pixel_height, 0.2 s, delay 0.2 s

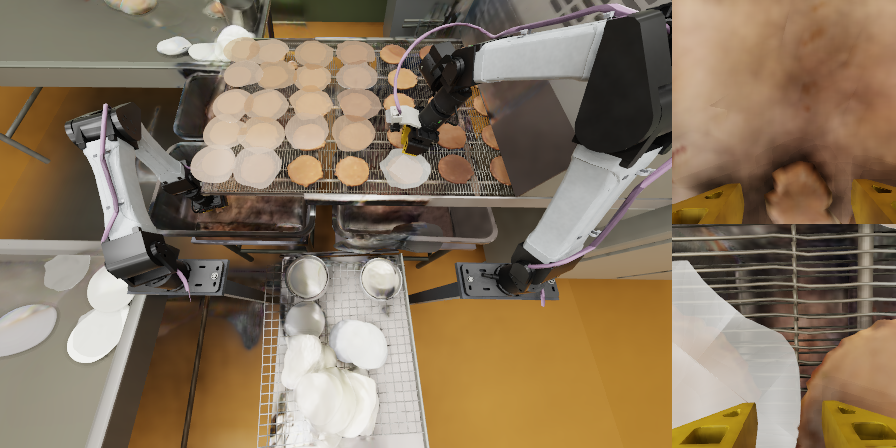R 188 525 429, -34 94 -1, 1 1 100, 28. L -477 860 406, -2 99 14, 96 -2 29, 47. Camera 926, 0 93 36, 100 0 0

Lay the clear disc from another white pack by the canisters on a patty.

R411138449500496499501 L210200122500499503501
